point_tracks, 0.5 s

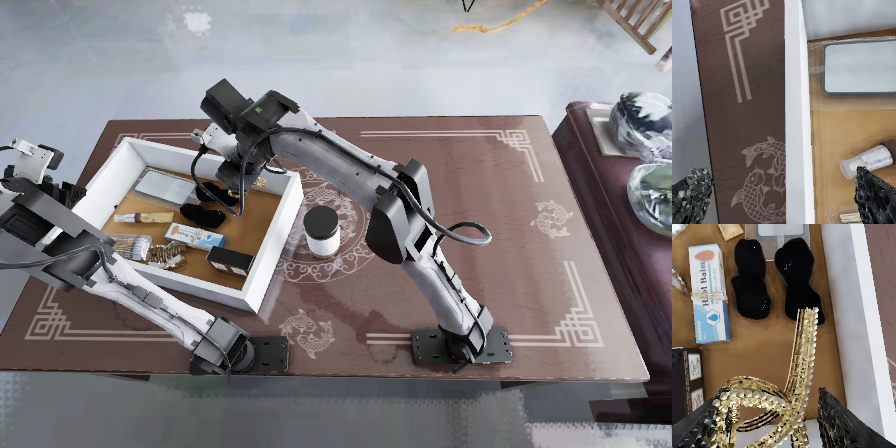R -208 -96 709, -45 26 86, 40 -80 45, 50. L -615 -84 757, 5 -21 98, 94 33 2, 80. Camera 746, -3 -50 -87
0: (250.8, 153.9, 0.606)
1: (228.8, 191.1, 0.693)
2: (246.4, 166.9, 0.725)
10: (11.7, 193.2, 0.639)
11: (85.8, 194.2, 0.758)
12: (43.2, 179.4, 0.755)

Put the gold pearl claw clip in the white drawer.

0: (254.7, 197.0, 0.718)
1: (237.6, 227.5, 0.803)
2: (248.6, 205.6, 0.834)
10: (11.8, 193.1, 0.639)
11: (85.8, 194.0, 0.758)
12: (43.4, 179.3, 0.755)
